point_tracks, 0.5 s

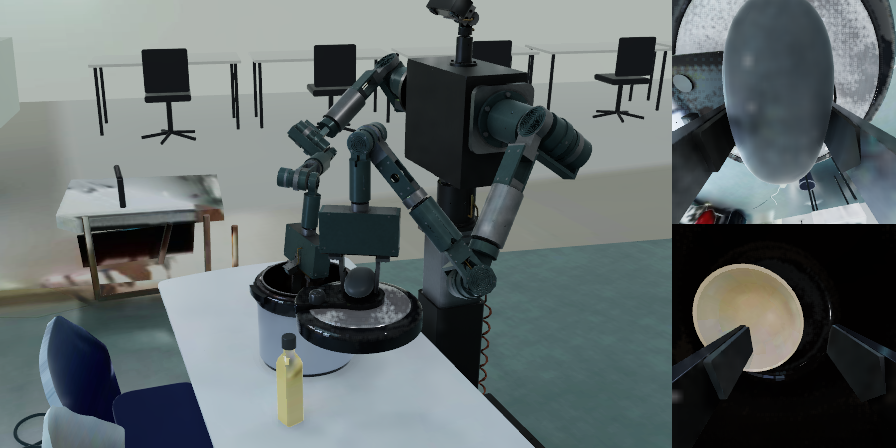R -82 167 1877, -11 94 34, -50 -34 80, 62. L 47 117 1498, 1 94 35, 99 4 -14, 57. Camera 966, 0 -94 -34
0: (307.2, 247.0, 1.836)
1: (310.5, 299.4, 1.844)
2: (295.1, 285.5, 1.909)
10: (360.0, 226.5, 1.456)
11: (379.6, 285.1, 1.492)
12: (340.5, 283.1, 1.503)

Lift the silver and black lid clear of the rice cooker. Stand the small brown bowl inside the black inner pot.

0: (306.7, 235.6, 1.826)
1: (311.1, 289.2, 1.830)
2: (293.5, 273.9, 1.904)
10: (360.0, 226.5, 1.456)
11: (369.1, 284.5, 1.495)
12: (350.8, 283.6, 1.500)
